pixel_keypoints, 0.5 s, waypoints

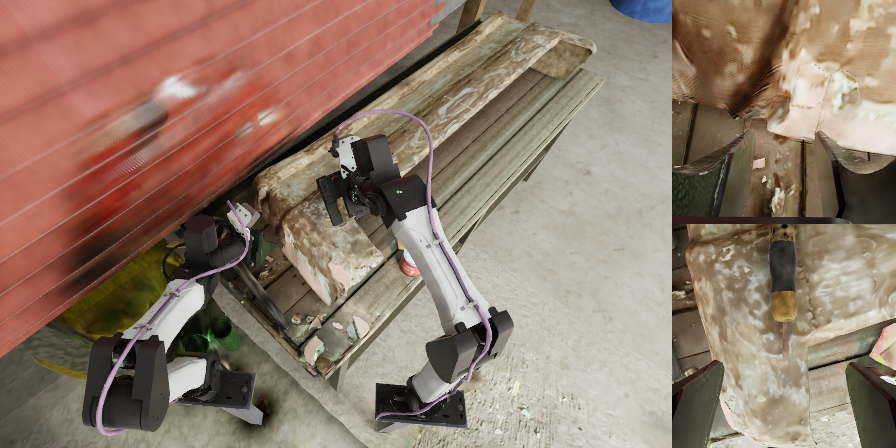R 27 -45 816, -37 -14 92, 87 -41 29, 86. L -177 40 934, 65 -39 66, 74 53 -42, 43. Camera 965, 3 -54 -84

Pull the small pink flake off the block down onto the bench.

R537476501489483499533453501 L398554521446535510434514508
